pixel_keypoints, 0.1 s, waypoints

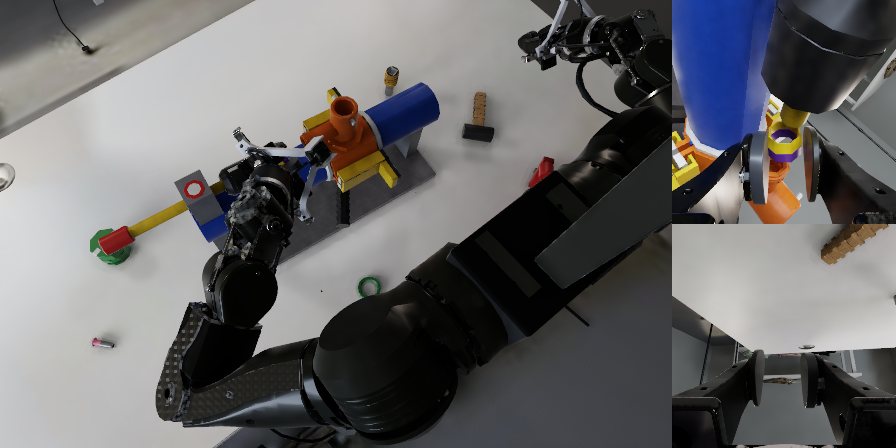R 369 -346 887, -35 -40 85, -89 41 -17, 35. L -80 -104 717, 4 -54 84, -56 -71 -43, 23. Camera 852, 0 -37 -93

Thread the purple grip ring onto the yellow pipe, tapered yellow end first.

R746232500706218499684232500 L434455504440386506452409499
